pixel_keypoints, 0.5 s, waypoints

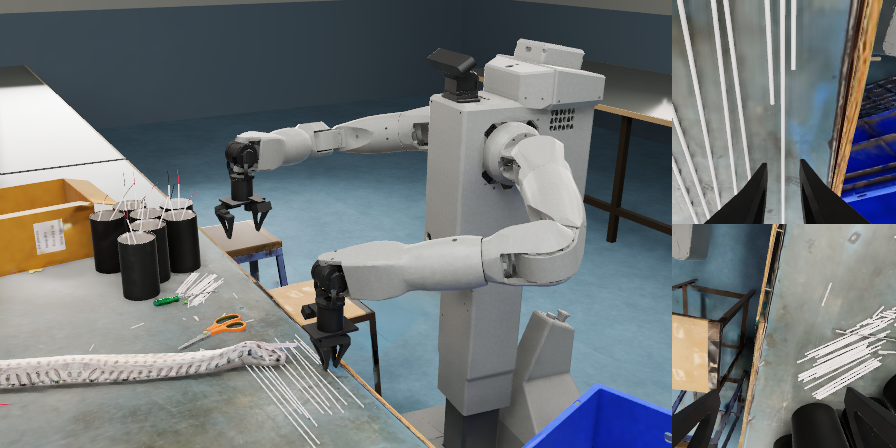R -245 17 2059, 0 94 34, -77 21 -61, 89. L -12 301 1671, 0 94 35, 89 -16 43, 23. Base. Camera 878, 0 -94 -34

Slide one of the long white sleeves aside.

R407445500425503500391517500 L494641502501712501486718502 B500500500
